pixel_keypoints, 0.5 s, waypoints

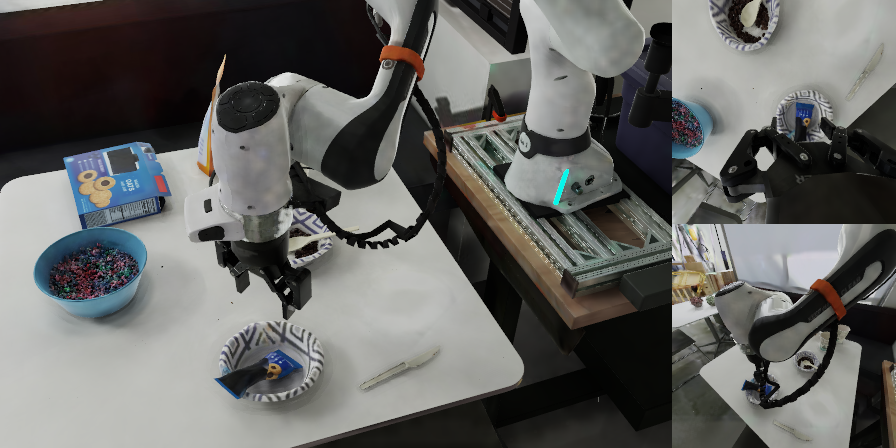R -99 108 1010, -2 68 73, 83 42 -37, 78. Camera 852, 1 -77 -64

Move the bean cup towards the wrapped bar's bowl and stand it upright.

R469472619427500607493516655
